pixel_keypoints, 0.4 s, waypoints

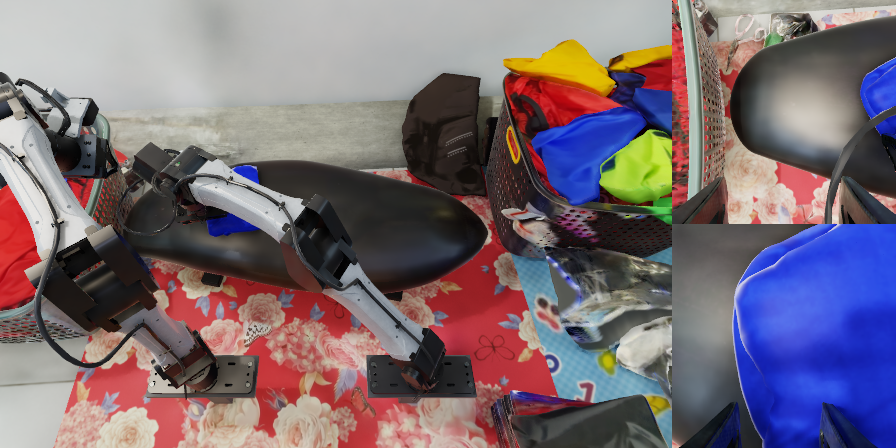R -276 -30 891, -12 15 98, 97 -17 14, 40. L -430 -104 741, 1 6 100, 100 1 -1, 55. Camera 1046, 0 -54 -84

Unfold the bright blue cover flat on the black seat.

R363465507362487506387481505 L215389500282414500244413500
